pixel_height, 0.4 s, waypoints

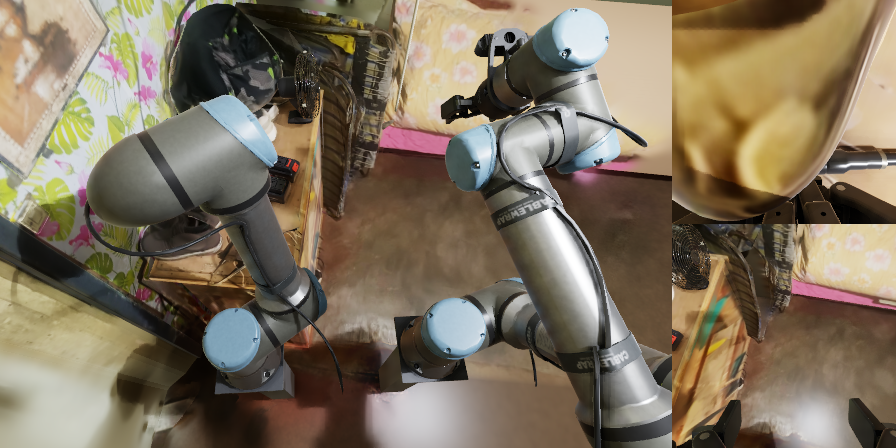R 278 559 559, -5 88 47, 100 1 8, 87. L -382 972 598, -1 100 -6, 100 0 -5, 0. Camera 988, 1 87 48, 100 -1 0

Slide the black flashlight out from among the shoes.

L216207017500501500501
